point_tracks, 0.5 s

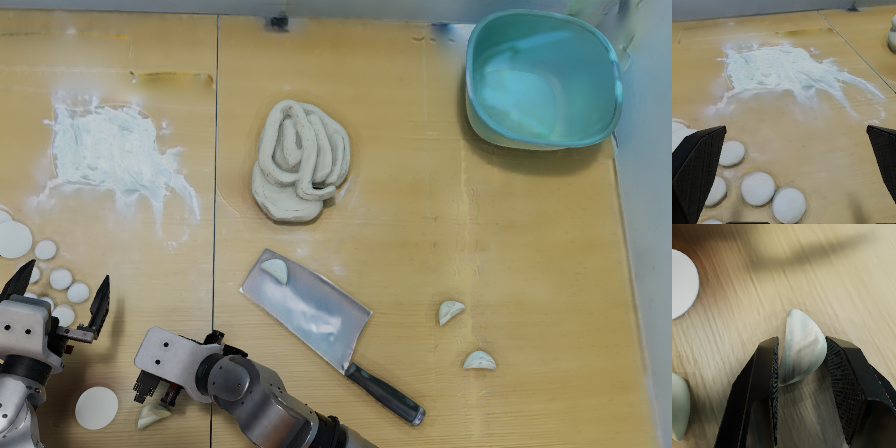R -222 165 788, -75 -9 66, 36 -89 29, 24. L -313 59 729, 14 -82 56, 97 22 8, 82. Camera 839, 15 -24 -96
0: (219.4, 378.8, 0.709)
1: (151.9, 371.3, 0.781)
2: (167.6, 338.0, 0.794)
10: (25.4, 372.4, 0.662)
11: (112.1, 284.1, 0.733)
12: (24.1, 265.4, 0.725)

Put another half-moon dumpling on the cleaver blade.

0: (219.5, 377.7, 0.709)
1: (154.2, 366.0, 0.783)
2: (166.0, 340.6, 0.793)
10: (25.3, 372.4, 0.662)
11: (112.0, 284.1, 0.733)
12: (24.0, 265.4, 0.725)
